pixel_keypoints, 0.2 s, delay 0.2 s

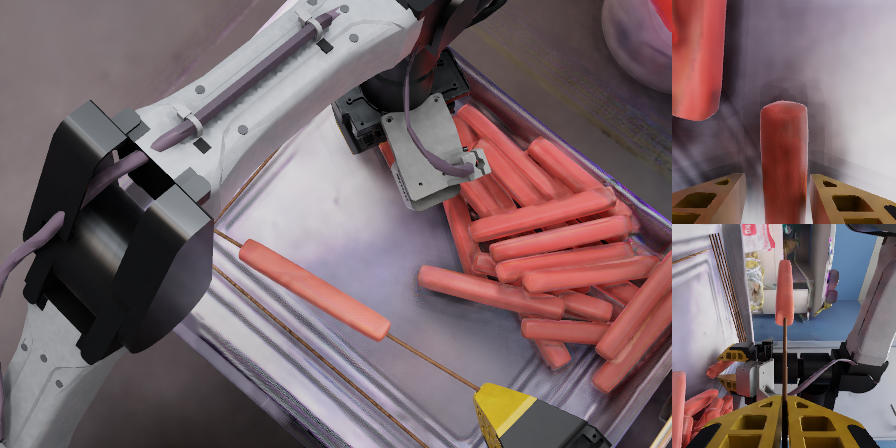R 106 122 609, -69 -70 19, 0 -27 -96, 1. L 46 -85 784, -1 31 95, -91 40 -14, 31. Camera 1001, 0 -26 -97

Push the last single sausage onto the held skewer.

R787908500653768497657765504 L561257498529368500572340498
